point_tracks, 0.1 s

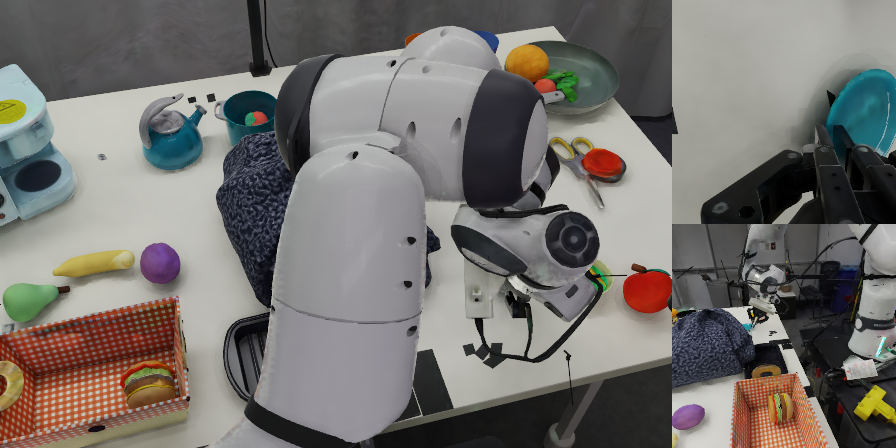R 287 103 1162, 1 25 97, 0 -97 25, 9. Camera 965, 0 -66 -75
0: (525.3, 272.4, 1.046)
1: (507.4, 293.9, 1.159)
2: (506.4, 276.7, 1.166)

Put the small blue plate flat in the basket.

0: (529.9, 250.0, 1.003)
1: (510.1, 272.3, 1.116)
2: (509.3, 260.1, 1.121)
